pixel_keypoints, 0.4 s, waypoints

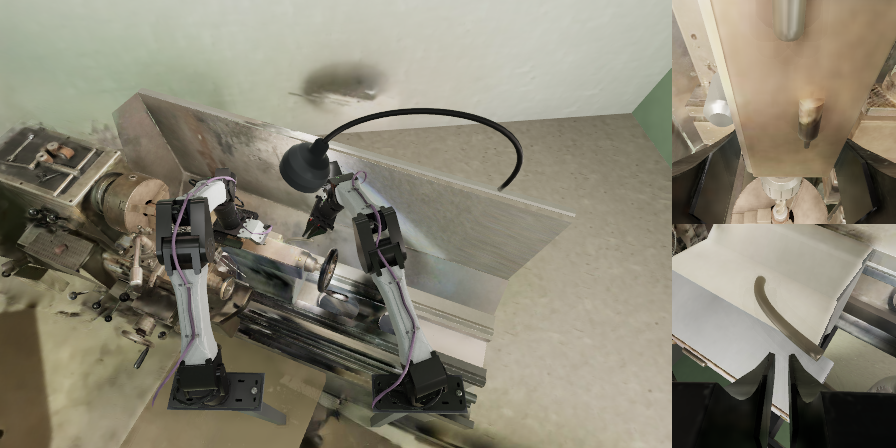R -87 28 1148, -55 45 71, 80 52 29, 11. L -328 33 1141, 4 54 84, -33 80 -50, 72. Camera 925, 0 -51 -86

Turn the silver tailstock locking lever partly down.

R492489503469513504475518502 L381485504387531510397502500
